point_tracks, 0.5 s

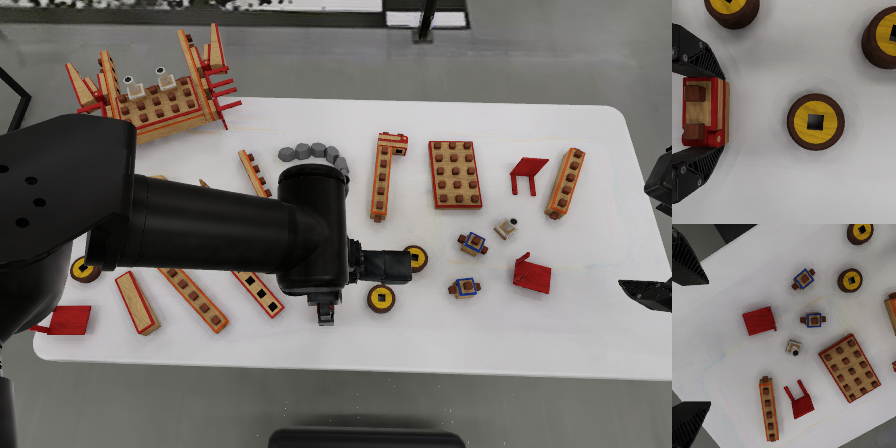R 393 33 513, 1 11 99, 51 -86 9, 103. L -18 135 733, 0 39 92, 3 92 -39, 63. Camera 740, 0 -39 -92
0: (727.7, 244.1, 0.394)
1: (616.1, 290.4, 0.508)
2: (657.8, 209.0, 0.519)
10: (324.8, 280.4, 0.622)
11: (326.8, 319.4, 0.717)
12: (325.9, 275.0, 0.749)

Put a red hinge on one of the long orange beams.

0: (727.8, 243.8, 0.394)
1: (616.3, 290.3, 0.508)
2: (657.9, 208.9, 0.519)
10: (304.2, 273.2, 0.603)
11: (309.8, 303.0, 0.705)
12: (307.9, 279.8, 0.721)
